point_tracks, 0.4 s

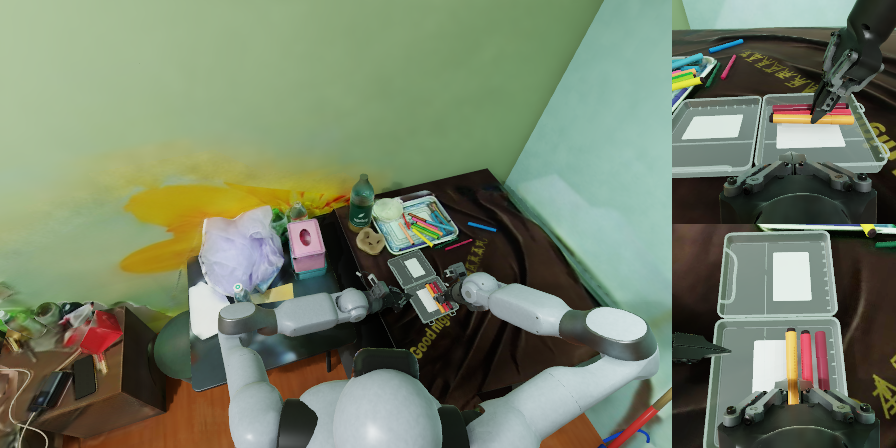R 368 273 1273, -16 28 95, 92 -30 24, 11. L 282 268 1272, 79 5 62, 40 72 -56, 1. Camera 1187, 0 -62 -78
0: (451.0, 295.0, 1.159)
1: (432.0, 299.4, 1.269)
2: (439.2, 296.3, 1.277)
10: (390.0, 299.4, 1.198)
11: (414.0, 298.9, 1.266)
12: (411.0, 294.1, 1.278)

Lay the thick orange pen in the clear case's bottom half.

0: (450.8, 295.3, 1.162)
1: (432.7, 299.5, 1.272)
2: (438.5, 297.0, 1.278)
10: (389.6, 300.1, 1.200)
11: (413.4, 299.9, 1.268)
12: (410.4, 294.9, 1.280)
